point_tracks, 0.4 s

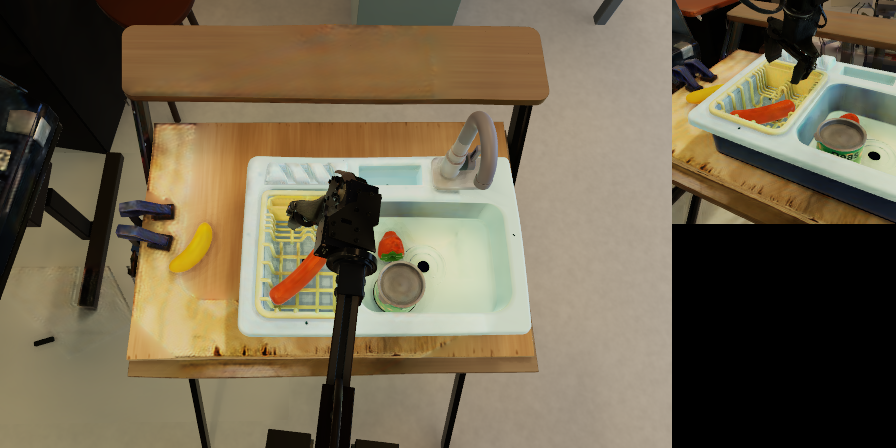R -25 6 708, -29 19 94, -90 -38 -20, 50. Camera 766, 4 -34 -94
0: (344.8, 208.2, 0.596)
1: (341.1, 238.7, 0.715)
2: (292.5, 218.2, 0.701)

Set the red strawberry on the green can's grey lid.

0: (394.8, 205.5, 0.596)
1: (384.2, 238.9, 0.715)
2: (334.5, 220.7, 0.701)
